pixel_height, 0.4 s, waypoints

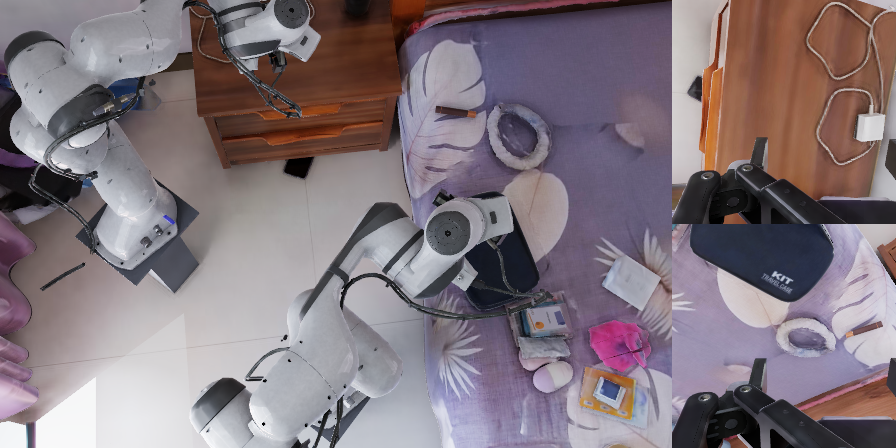R 271 1470 472, 28 88 38, -80 0 60, 89. L -157 1610 933, -21 92 33, -22 -38 90, 89. Camera 2303, 0 96 29, 100 0 0

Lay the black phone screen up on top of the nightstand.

L315085552507543545500
